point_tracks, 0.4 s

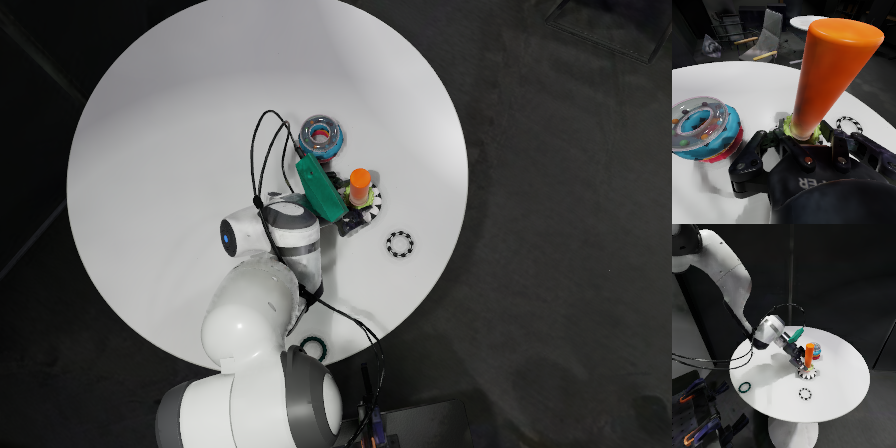R 51 -62 1275, 71 -26 66, 51 84 -21, 66. Camera 1294, -1 -22 -98
0: (319.0, 208.8, 1.196)
1: (349.4, 178.6, 1.284)
2: (370.2, 211.9, 1.266)

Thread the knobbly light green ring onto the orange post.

0: (318.6, 209.2, 1.211)
1: (353.2, 185.2, 1.293)
2: (364.5, 202.8, 1.285)
